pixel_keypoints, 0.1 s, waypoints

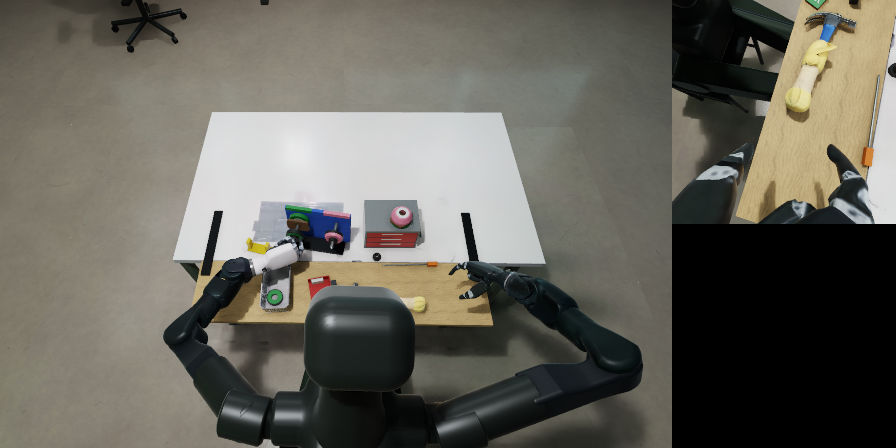R 354 181 1154, -47 59 66, -25 -80 54, 66, tips 8 80 176, 8 162 189, -5 90 119, -23 94 124, -42 95 121. L -140 52 1310, 18 -71 68, 98 14 -11, 29, tips -14 109 165, -14 163 173, 1 110 113, 22 112 112, 38 116 113. Camera 1257, -1 -53 -85

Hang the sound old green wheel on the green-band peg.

R650561501628614498613572502t500502500i500499500l500500500 L450560507462518508456517506t500500500i500501500l500500500
